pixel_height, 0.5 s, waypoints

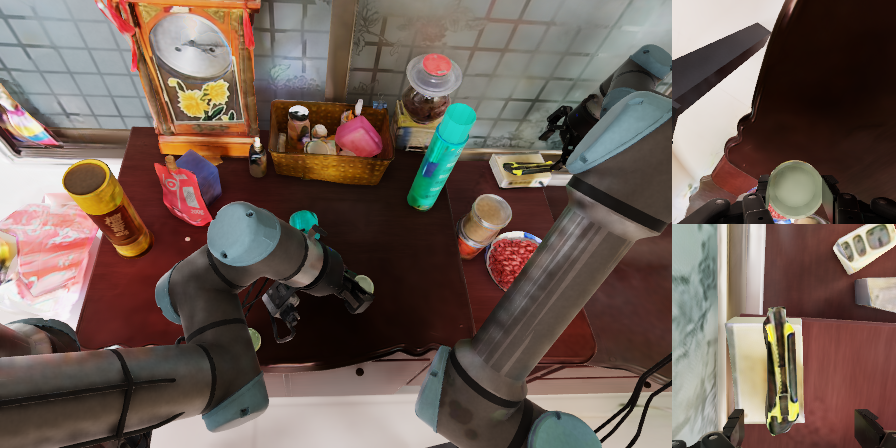R 603 810 711, -18 98 5, 10 6 -99, 88. L 94 696 285, 57 81 12, -52 24 82, 46. Camera 959, 7 86 51, 100 -8 0

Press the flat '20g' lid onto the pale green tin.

R547154149 L372260356509492444460
